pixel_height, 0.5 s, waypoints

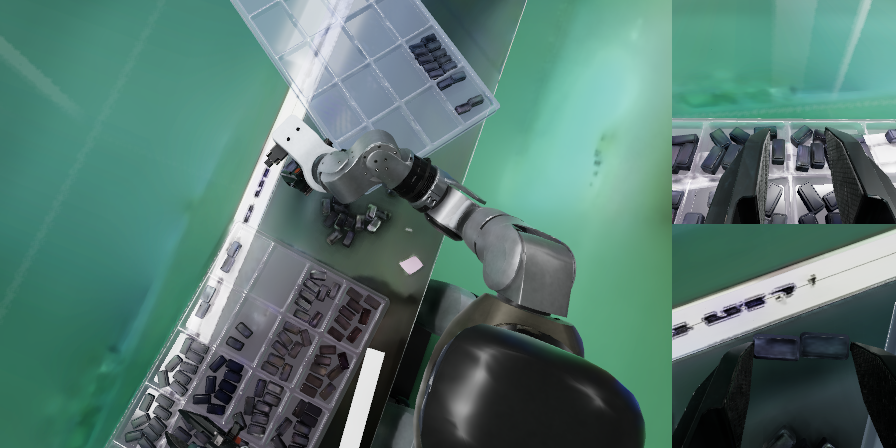R -63 808 280, -45 80 39, 66 0 75, 53. L -218 760 -115, -81 30 49, 51 -4 86, 29. Camera 881, 0 98 22, 100 0 0

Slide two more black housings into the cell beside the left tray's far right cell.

R253216075500484500493 L177425120500500500499
